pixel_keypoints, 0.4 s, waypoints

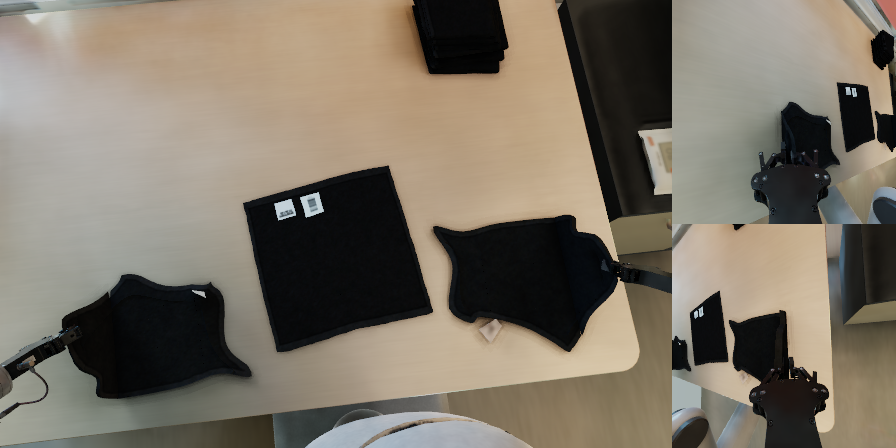R 495 75 948, -46 -19 87, 88 3 47, 9. L -465 189 917, 32 -30 90, 87 -29 -41, 9. Camera 1032, 0 -26 -97

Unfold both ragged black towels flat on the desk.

R843592546776564544782564539 L170724545232667542225670538
